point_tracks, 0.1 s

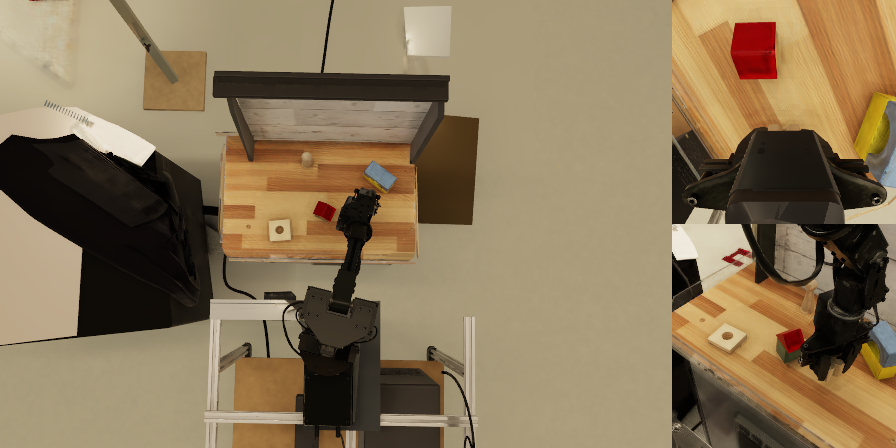R 49 -13 1251, -1 12 99, 44 -89 11, 25. Camera 1287, 0 -11 -99
0: (363.9, 208.4, 1.132)
1: (355.7, 227.3, 1.249)
2: (365.5, 207.3, 1.254)

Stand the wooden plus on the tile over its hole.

0: (358.9, 206.1, 1.085)
1: (353.2, 222.5, 1.202)
2: (361.2, 206.3, 1.205)
